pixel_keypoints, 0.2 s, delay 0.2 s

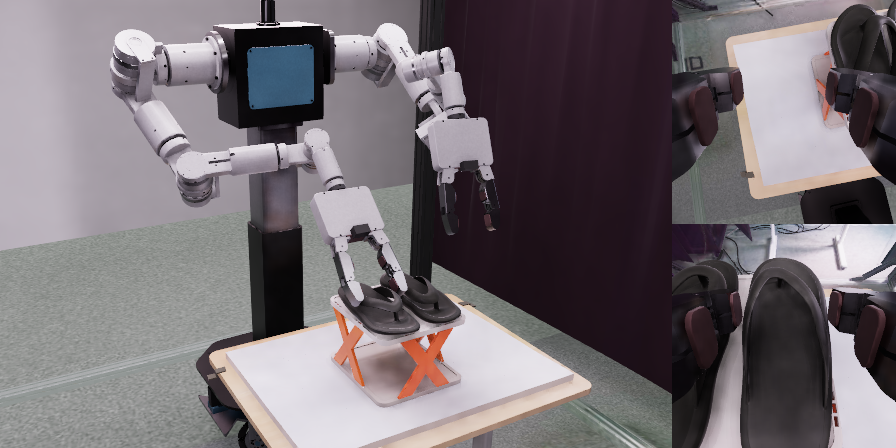R 101 165 1640, 33 86 -39, -90 17 -40, 101. L 348 10 1790, 13 99 -11, -96 10 -25, 102. Base. Head 0 48. Camera 949, 0 -94 -34

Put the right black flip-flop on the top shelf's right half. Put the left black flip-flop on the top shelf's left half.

R524525499564584498519599498 L628437500615510500656502499 B500500500 E500500
